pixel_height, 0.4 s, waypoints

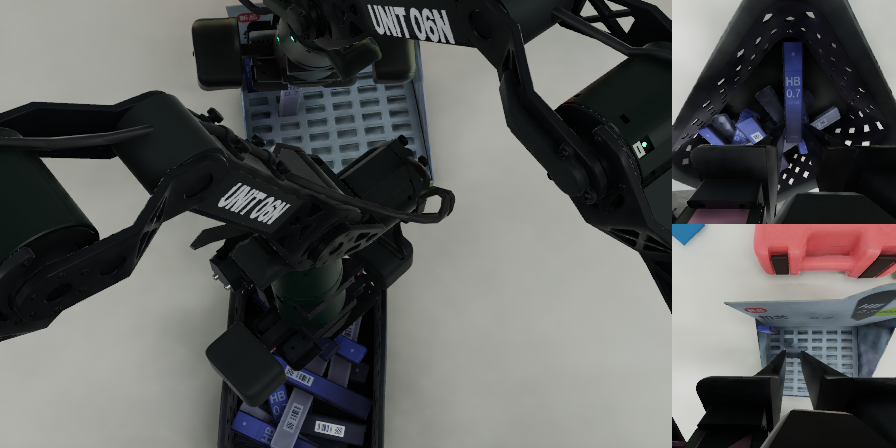R -30 723 471, -14 92 38, 99 10 14, 17. L -5 799 234, 7 99 -11, 72 2 69, 18. Camera 838, 1 92 40, 100 -1 0

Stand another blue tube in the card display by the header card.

R283075105499500489483 L321341039500500500482
